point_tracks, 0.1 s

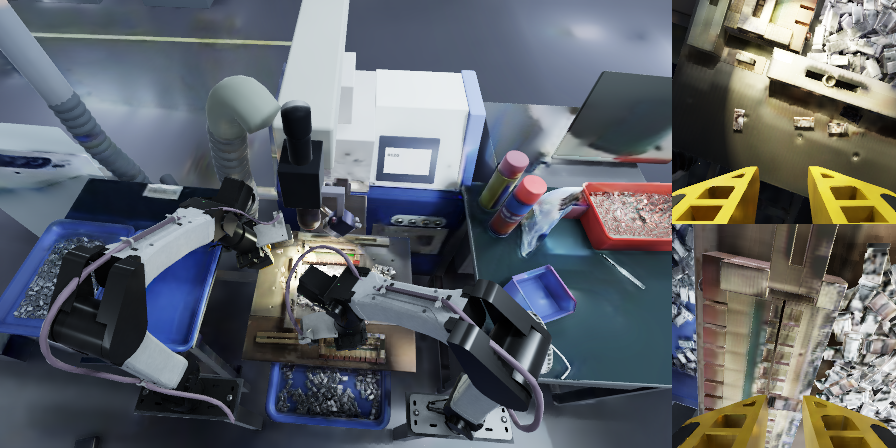R 27 246 782, 2 56 83, -14 -82 56, 17. L -165 72 852, 37 37 85, 27 83 -49, 24. Camera 872, 1 -55 -84
0: (348.6, 316.6, 0.682)
1: (349.5, 343.8, 0.771)
2: (346.9, 327.2, 0.792)
10: (237.5, 236.8, 0.750)
11: (269.3, 262.0, 0.841)
12: (266.0, 246.1, 0.863)

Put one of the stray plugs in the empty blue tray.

0: (348.1, 318.8, 0.679)
1: (348.3, 343.8, 0.771)
2: (345.9, 329.8, 0.788)
10: (244.0, 240.2, 0.764)
11: (275.3, 266.2, 0.852)
12: (273.2, 250.2, 0.874)
